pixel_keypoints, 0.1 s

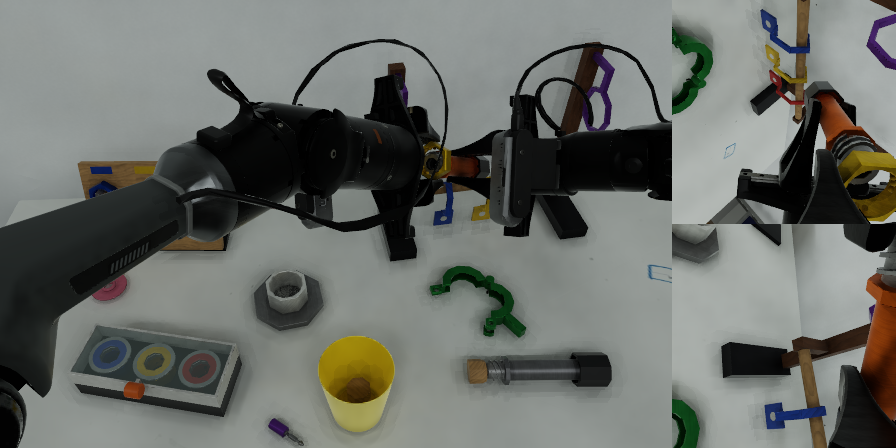R 140 -64 637, -71 -7 70, 2 -100 -7, 22. L 91 -63 569, 55 -5 83, -8 -100 -1, 38. Camera 579, -4 -70 -71

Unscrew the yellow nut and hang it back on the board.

R728414498622429497623402499 L534403500597396497588423507
